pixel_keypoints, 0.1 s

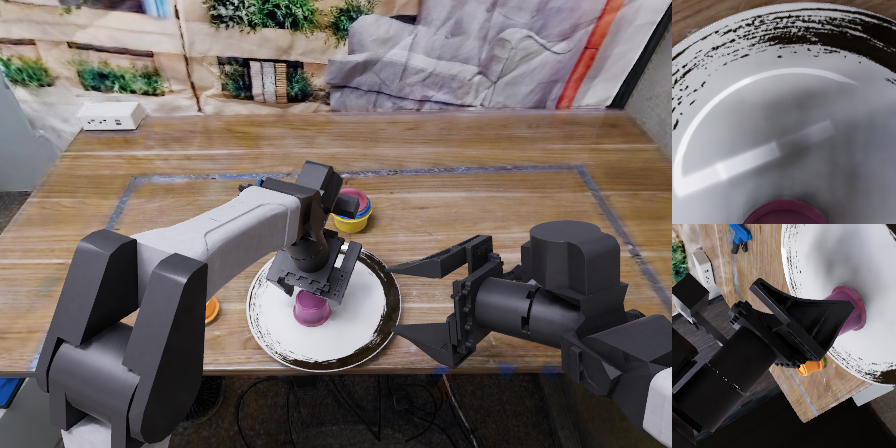R 74 91 501, -69 -8 72, 13 97 23, 74. L -40 124 700, 14 44 89, 93 26 -27, 74. Camera 626, -2 -70 -72

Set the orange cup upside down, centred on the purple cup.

R659652500558559500566668500 L457565470502612477450585478
